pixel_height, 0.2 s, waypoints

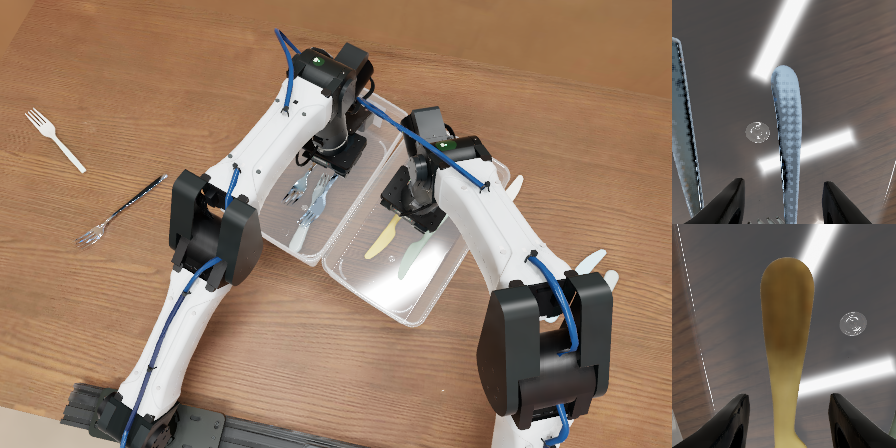R 120 722 251, -12 99 7, 82 14 -56, 41. L 2 723 337, 10 99 -7, 85 -12 -52, 40. Camera 748, 0 95 30, 100 0 0

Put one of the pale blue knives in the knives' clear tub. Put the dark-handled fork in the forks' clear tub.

R405210031500500499501 L343166038502502496502
